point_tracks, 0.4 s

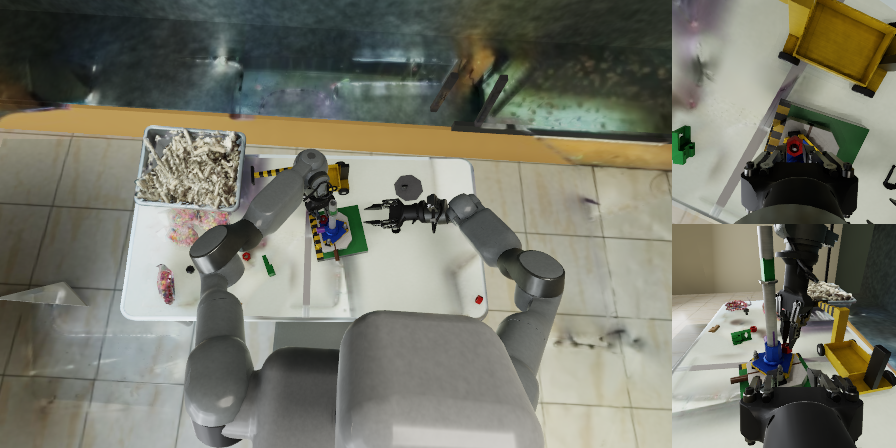R 99 -27 1330, -91 6 42, 8 -94 32, 44. L -44 -22 1369, 6 44 90, 87 -47 18, 25. Camera 1388, 1 -31 -95
0: (403.2, 213.1, 1.280)
1: (366.1, 225.1, 1.320)
2: (367.3, 206.4, 1.340)
10: (319.5, 199.3, 1.261)
11: (328.7, 214.1, 1.373)
12: (316.9, 220.4, 1.365)

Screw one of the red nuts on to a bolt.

0: (403.1, 213.1, 1.280)
1: (366.1, 225.4, 1.320)
2: (367.3, 206.2, 1.340)
10: (321.4, 198.9, 1.263)
11: (325.9, 216.6, 1.371)
12: (320.0, 218.0, 1.369)
